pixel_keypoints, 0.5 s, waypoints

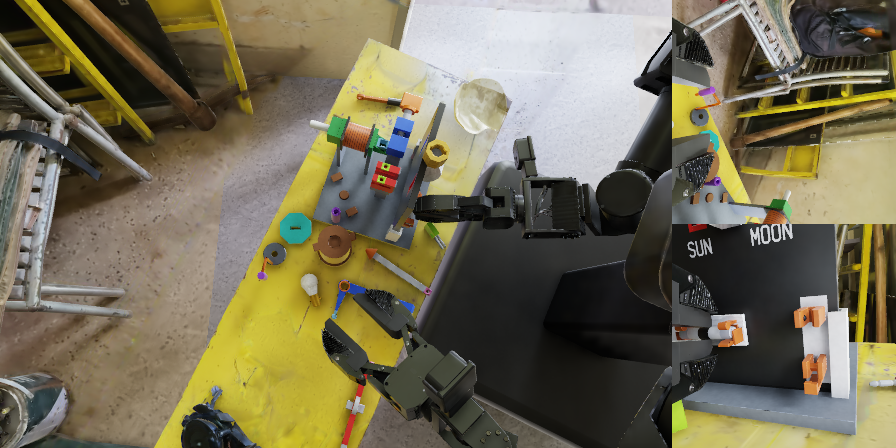R 149 -27 861, -97 -1 24, 23 27 94, 11. L 14 123 660, -65 -54 54, 74 -61 28, 43. Camera 913, 0 -20 -98

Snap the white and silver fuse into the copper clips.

R666478492595474481596484500 L558777473531623434473696471
